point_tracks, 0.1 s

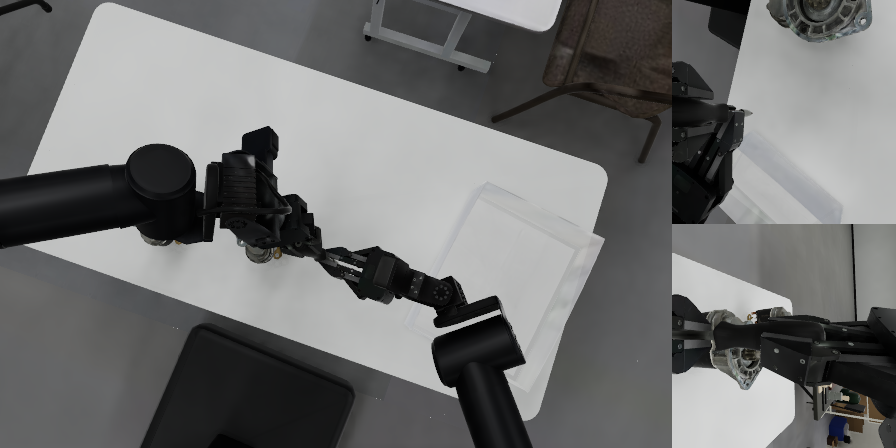R -11 60 919, -87 -26 43, 34 -93 12, 7. L -46 34 857, 37 37 85, 93 -24 -30, 23. Camera 1156, 0 -10 -99
0: (393.5, 280.9, 0.868)
1: (326.6, 266.9, 0.917)
2: (332.1, 251.8, 0.921)
10: (271.6, 216.3, 0.755)
11: (319.5, 242.4, 0.850)
12: (294.9, 248.4, 0.863)

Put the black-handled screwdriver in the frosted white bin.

0: (393.5, 281.0, 0.868)
1: (327.4, 264.9, 0.918)
2: (331.4, 253.9, 0.921)
10: (271.4, 216.5, 0.755)
11: (324.3, 241.1, 0.848)
12: (290.2, 249.7, 0.866)
